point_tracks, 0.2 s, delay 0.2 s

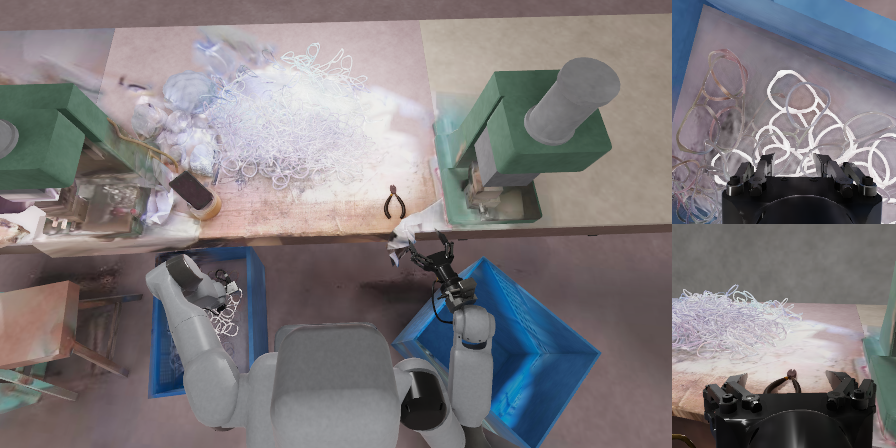R 261 31 1067, -32 -77 56, 95 -30 13, 88. L -505 341 1536, -20 30 93, 49 86 -17, 42. Camera 1154, 0 -35 -94
0: (441.4, 267.3, 1.000)
1: (405.8, 239.6, 1.060)
2: (438.3, 228.9, 1.074)
10: (217.2, 299.4, 1.424)
11: (223.4, 308.5, 1.531)
12: (217.2, 295.8, 1.542)

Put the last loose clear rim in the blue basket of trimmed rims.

10: (208.5, 295.4, 1.334)
11: (217.6, 309.4, 1.438)
12: (207.3, 287.6, 1.454)
